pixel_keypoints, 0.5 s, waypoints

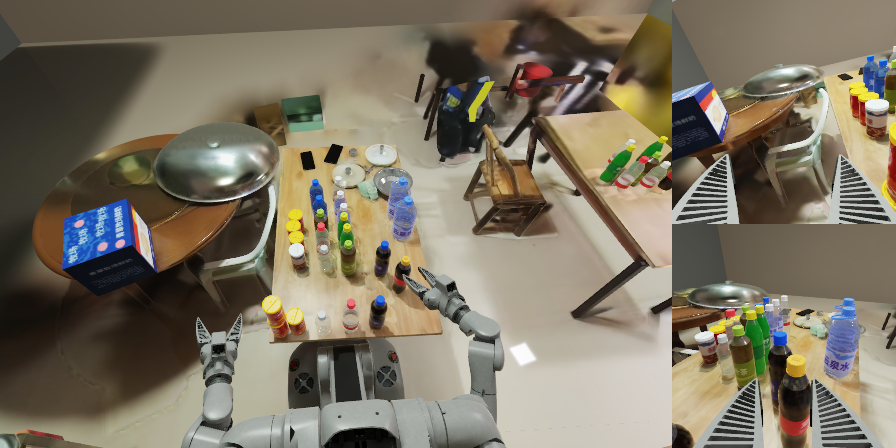R 281 182 1190, -41 -38 83, 89 -37 27, 58. L -383 315 1080, -29 -46 84, 95 0 32, 118. Camera 1301, -3 -62 -78

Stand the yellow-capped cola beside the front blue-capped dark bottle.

R600594506569574506589560507 L384684500
